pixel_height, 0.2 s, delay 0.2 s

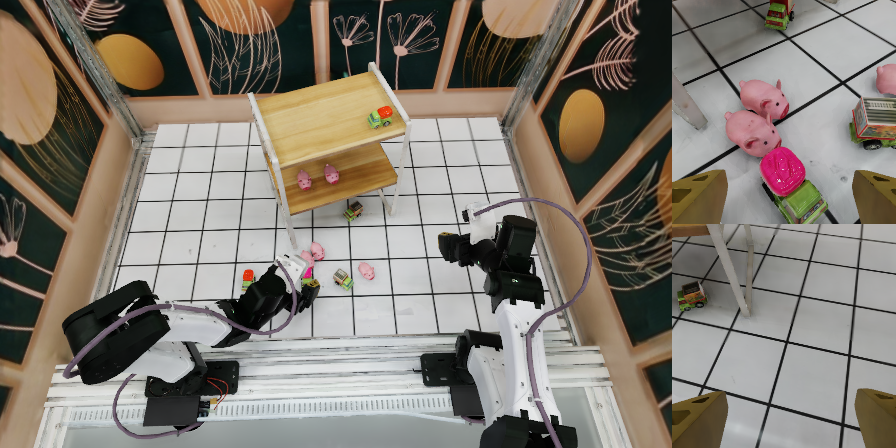R 272 792 445, -24 57 79, 96 0 29, 65. L -84 910 394, 49 50 72, 83 -1 -56, 63. Camera 967, 0 86 51, 100 0 0

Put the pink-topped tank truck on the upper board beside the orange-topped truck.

R460233175500500500501 L305276041500513501501
